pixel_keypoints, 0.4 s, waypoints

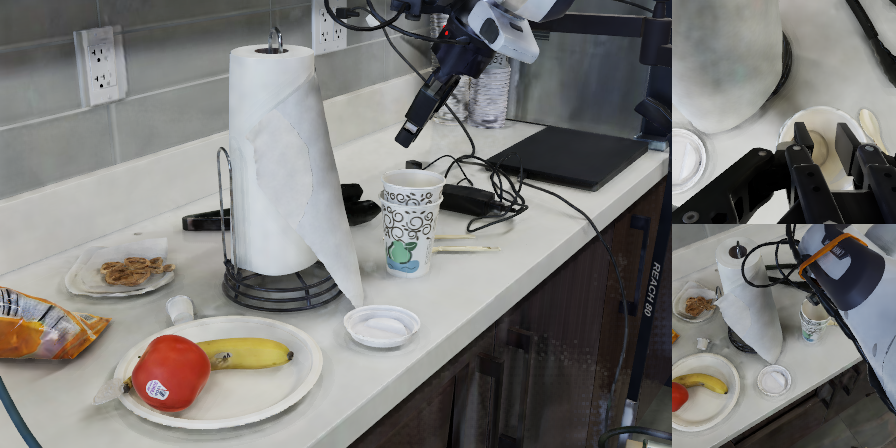R 96 -120 1118, -48 74 47, 33 -35 88, 28. Camera 499, 0 -93 -36

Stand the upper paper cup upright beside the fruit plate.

R589247523579386514573372511
